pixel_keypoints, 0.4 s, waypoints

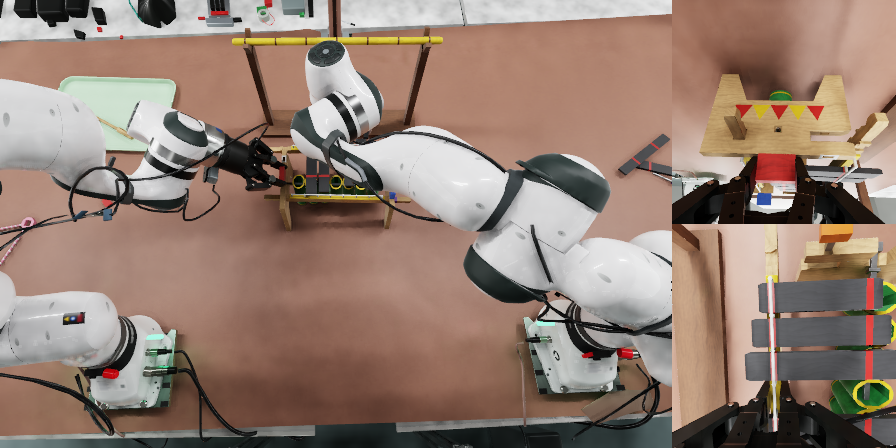R 1 -203 1059, 6 31 95, 0 95 -32, 13. L -137 -122 1002, 72 24 65, -1 -93 36, 41. Camera 1039, -2 -36 -93

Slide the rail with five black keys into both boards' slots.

R498352500501385498501394502 L404402500446423493445433507
